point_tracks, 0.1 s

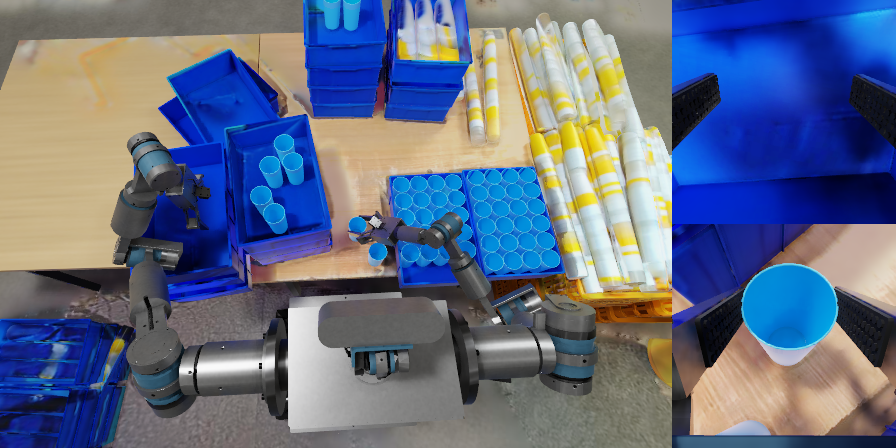R 72 5 1253, -54 -10 83, 57 -77 29, 62. L -374 -32 1020, -1 33 94, 5 94 -33, 93. Camera 1271, 0 -36 -93
0: (378.1, 229.1, 1.154)
1: (349.9, 234.3, 1.242)
2: (362.6, 216.6, 1.265)
10: (190.9, 195.8, 0.907)
11: (205.5, 231.3, 1.001)
12: (208.1, 195.0, 1.039)

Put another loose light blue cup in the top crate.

0: (378.1, 228.7, 1.153)
1: (351.9, 230.9, 1.245)
2: (360.5, 219.1, 1.261)
10: (191.0, 195.8, 0.907)
11: (205.5, 231.3, 1.001)
12: (208.1, 195.1, 1.039)
